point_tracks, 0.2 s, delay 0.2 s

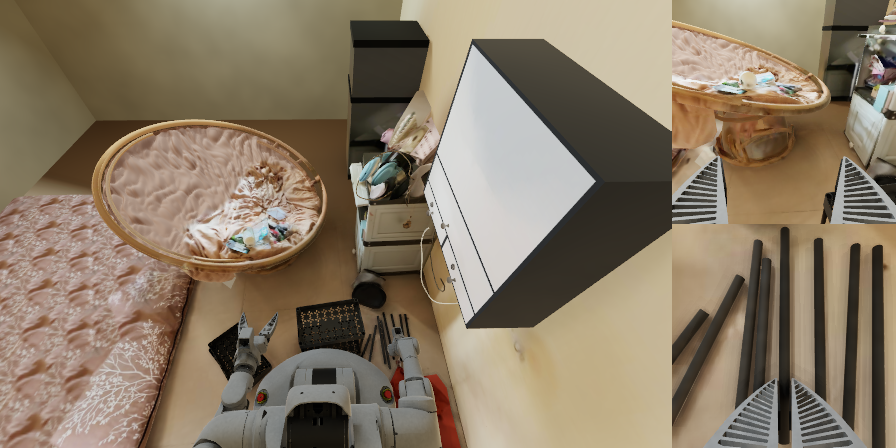R 304 673 1569, -4 41 91, 99 -9 8, 11. L -296 358 1137, -2 -45 89, 100 -1 1, 119. Camera 1652, 1 -65 -76
0: (397.3, 348.1, 1.460)
1: (389.4, 348.9, 1.568)
2: (395.0, 348.2, 1.571)
10: (253.2, 340.3, 1.030)
11: (278.2, 315.3, 1.138)
12: (242.6, 315.7, 1.136)

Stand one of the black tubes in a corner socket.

0: (397.8, 344.1, 1.428)
1: (390.5, 344.3, 1.538)
2: (394.2, 343.7, 1.540)
